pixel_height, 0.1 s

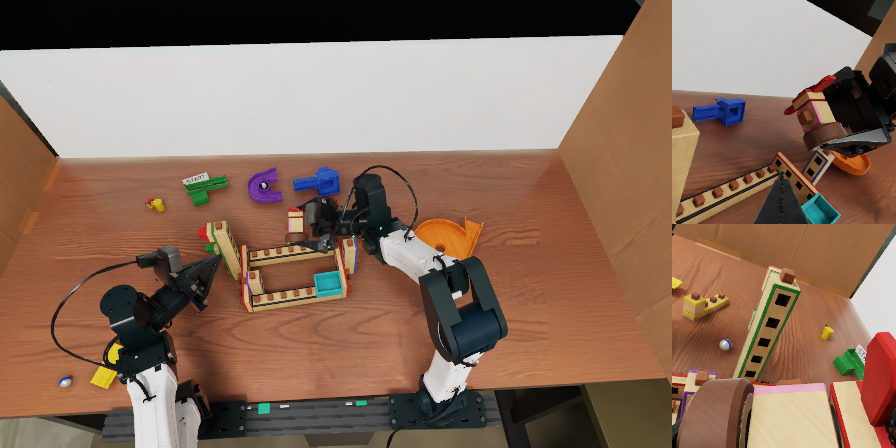R -85 734 492, -98 20 7, -2 -44 90, 71. L -238 705 390, 62 3 79, 73 -38 -56, 0. Camera 964, 0 83 56, 100 0 0

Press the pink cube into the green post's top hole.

R279225229478493501459 L202253244502476516500
